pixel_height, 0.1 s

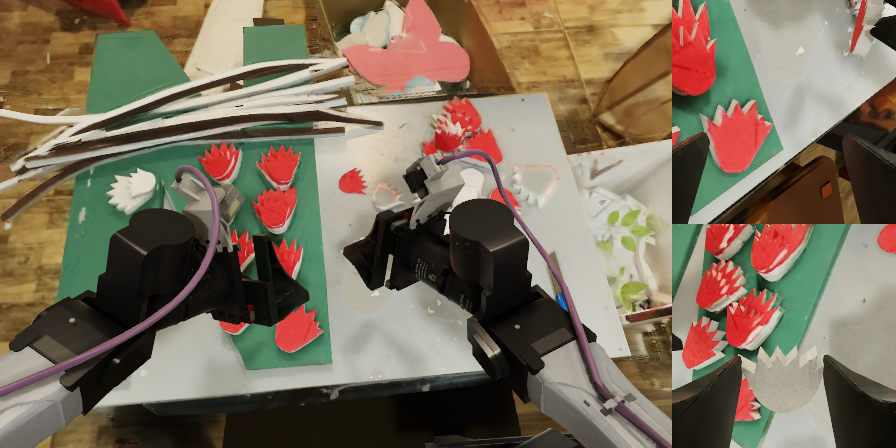R 40 570 195, -63 46 63, 77 46 45, 52. L -78 582 137, 63 64 45, 77 -59 -24, 86. Camera 700, 0 93 37, 100 0 0

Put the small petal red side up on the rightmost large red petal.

R361236154508490522492 L281278140479501479501
